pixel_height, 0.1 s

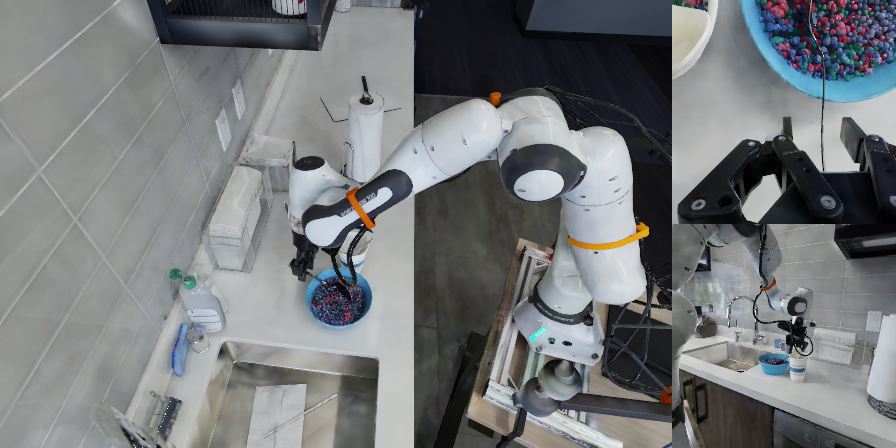R -84 910 614, -7 98 -16, -36 -17 -92, 46. Camera 1157, 0 76 65, 100 0 0

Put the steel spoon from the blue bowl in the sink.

R306271247500500500496
